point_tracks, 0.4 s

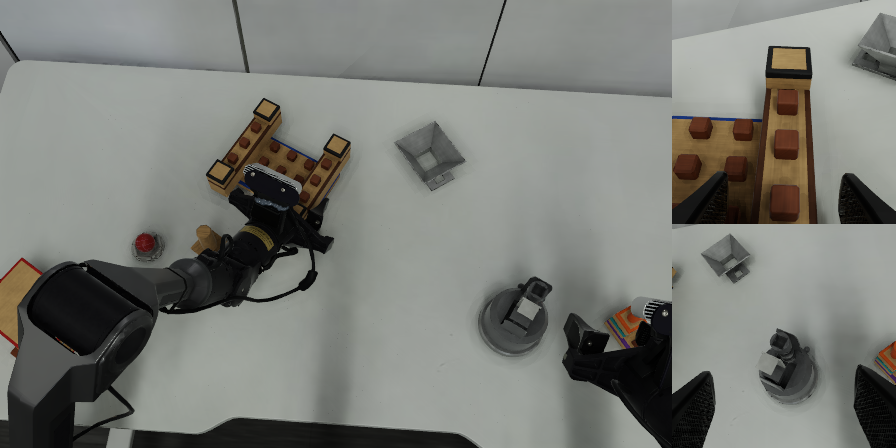R 284 111 691, -7 -39 92, 98 15 14, 74. L -47 -40 991, 44 -49 76, 87 46 -20, 57. Camera 943, 0 -40 -92
0: (671.4, 404.3, 0.581)
1: (567.8, 324.9, 0.685)
2: (650.7, 336.6, 0.698)
10: (262.3, 237.9, 0.901)
11: (326.5, 208.9, 0.984)
12: (282.1, 185.6, 0.999)

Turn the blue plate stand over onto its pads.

0: (671.2, 404.0, 0.581)
1: (567.4, 324.8, 0.685)
2: (650.5, 336.6, 0.698)
10: (263.4, 239.5, 0.909)
11: (327.2, 211.0, 0.992)
12: (283.3, 187.9, 1.008)
